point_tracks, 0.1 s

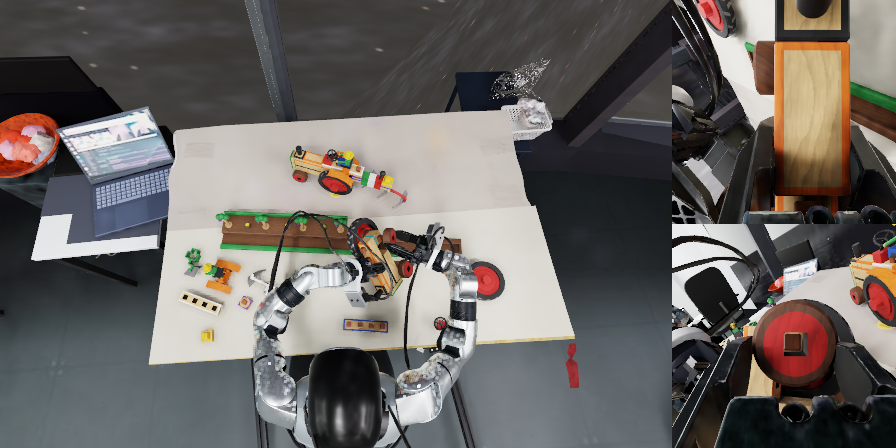R 144 38 880, -90 -40 18, 40 -57 72, 51. L 115 116 917, 72 -2 69, -69 7 72, 31. Camera 1031, -2 -37 -93
0: (436.0, 258.4, 0.858)
1: (387.8, 247.4, 0.854)
2: (395.7, 230.8, 0.905)
10: (347.6, 272.3, 0.834)
11: (371.4, 267.0, 0.936)
12: (386.2, 267.4, 0.899)

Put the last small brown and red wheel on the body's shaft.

0: (434.8, 258.1, 0.860)
1: (387.4, 245.8, 0.862)
2: (393.7, 232.5, 0.903)
10: (347.6, 272.3, 0.834)
11: (373.3, 267.1, 0.931)
12: (384.2, 267.4, 0.904)
